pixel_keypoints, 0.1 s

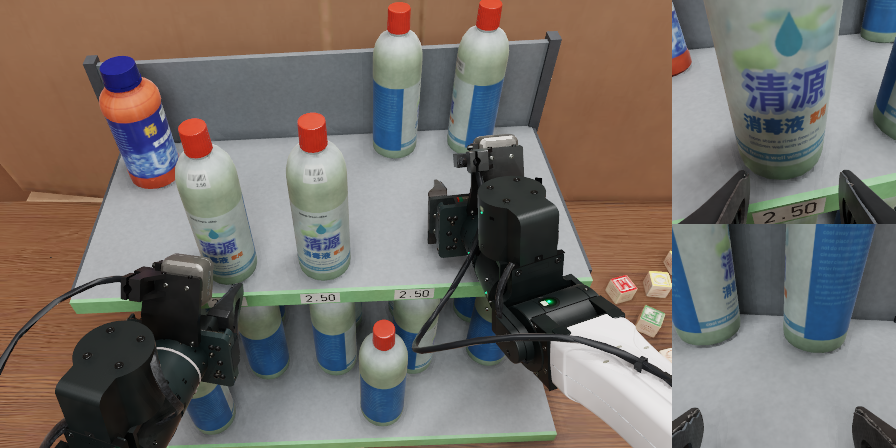R 155 -43 688, -7 -56 83, 99 -10 1, 68. L -128 73 607, 21 -56 80, 98 12 -17, 40. Camera 793, -5 -67 -74

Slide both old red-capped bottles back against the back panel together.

R637607416571502423642491426 L329736500405609501355597499
